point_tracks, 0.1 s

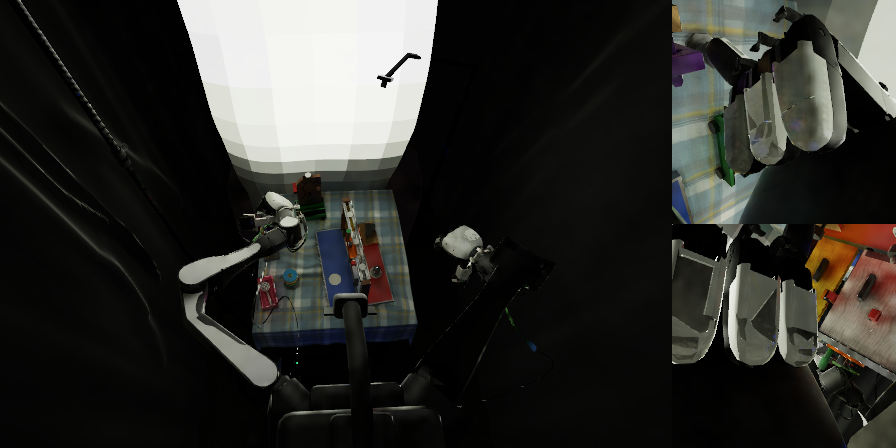R 339 111 1151, -47 52 71, 37 85 -38, 85, tips 37 131 72, 41 19 87, 26 79 3, 39 82 -12, 57 74 -22. L -221 14 1249, -24 60 76, -16 -80 58, 48, tips 21 -109 82, 23 -40 88, 19 -76 14, 35 -76 4, 52 -75 -7. Camera 1162, 1 -52 -85
0: (476.9, 241.3, 1.066)
1: (439.8, 245.6, 1.172)
2: (456.4, 276.3, 1.131)
3: (0.037, 0.131, 0.072)
4: (0.041, 0.019, 0.087)
5: (0.026, 0.079, 0.003)
6: (0.039, 0.082, -0.012)
7: (0.057, 0.074, -0.022)
10: (272.9, 204.8, 1.157)
11: (268.2, 220.1, 1.268)
12: (269.4, 236.7, 1.229)
13: (0.021, -0.109, 0.082)
14: (0.023, -0.040, 0.088)
15: (0.019, -0.076, 0.014)
16: (0.035, -0.076, 0.004)
17: (0.052, -0.075, -0.007)

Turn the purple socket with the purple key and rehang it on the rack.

0: (476.9, 241.2, 1.066)
1: (439.5, 245.1, 1.172)
2: (456.6, 276.7, 1.131)
4: (0.041, 0.020, 0.087)
10: (272.7, 206.7, 1.164)
11: (268.2, 220.9, 1.277)
12: (269.4, 239.0, 1.234)
14: (0.023, -0.041, 0.088)
